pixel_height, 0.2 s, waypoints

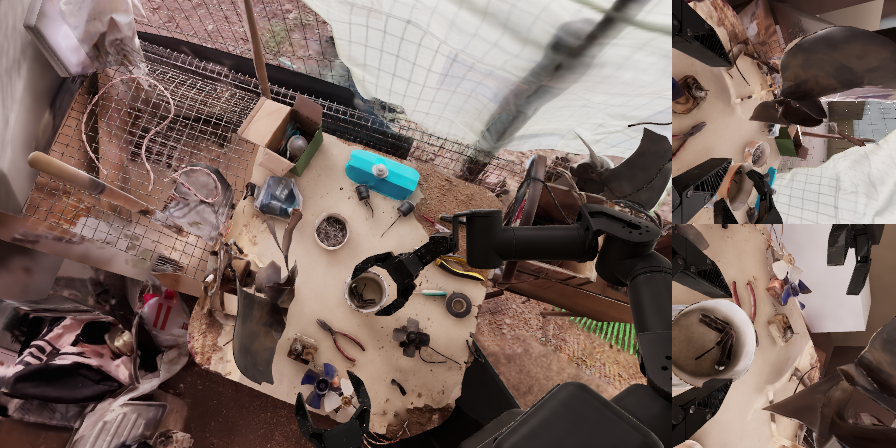R 52 992 54, -71 52 -48, -56 0 83, 98. L -42 897 -117, -38 26 89, 92 0 39, 108. Camera 1088, -1 97 24, 100 1 0

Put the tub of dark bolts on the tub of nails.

R361296096500499500477
